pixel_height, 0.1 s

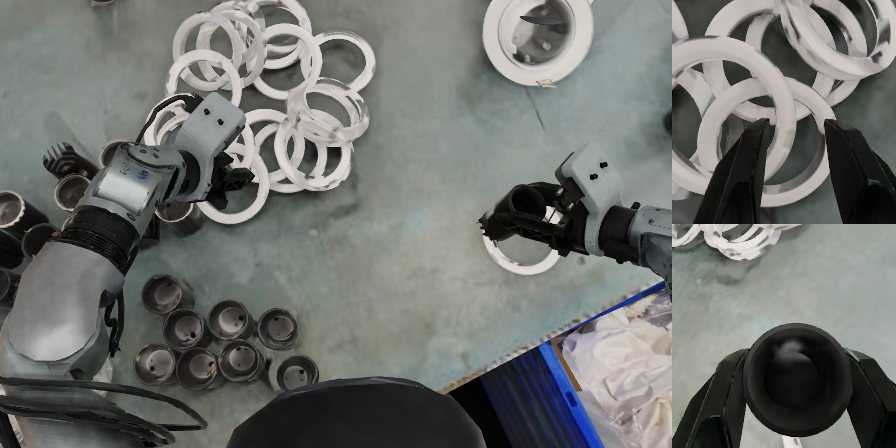R 209 631 203, -69 59 43, 67 28 69, 45. L -123 671 263, 42 83 37, 76 -10 -64, 31. Camera 738, 0 96 27, 100 0 0

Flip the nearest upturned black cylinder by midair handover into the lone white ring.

R530208098506501483455 L235169068500500502499
